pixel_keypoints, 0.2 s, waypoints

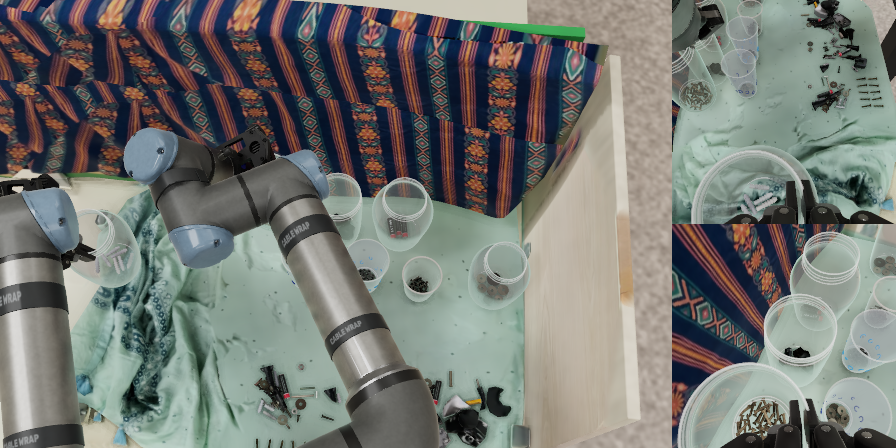R -97 -48 1340, 49 14 86, 37 86 -35, 6. L -359 42 1167, 52 36 78, -8 92 -38, 7. Camera 1459, 0 -38 -92

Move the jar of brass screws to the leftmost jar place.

R401447519441459517446474519 L183499500250554501253534499
